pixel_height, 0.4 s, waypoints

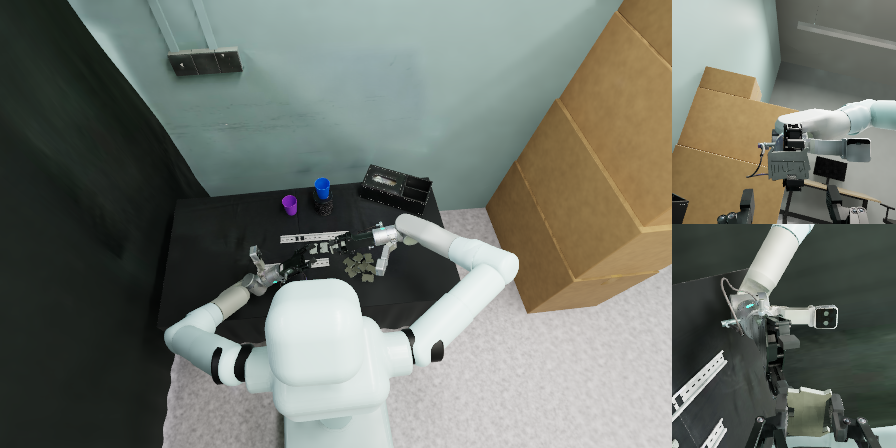R -29 1059 555, -98 15 -14, -17 -96 21, 34. L -110 1094 547, 84 -49 24, 11 -28 -95, 60. Camera 1336, -2 85 52, 100 2 0

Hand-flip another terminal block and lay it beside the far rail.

R330247281492505509489 L314253255499499488499
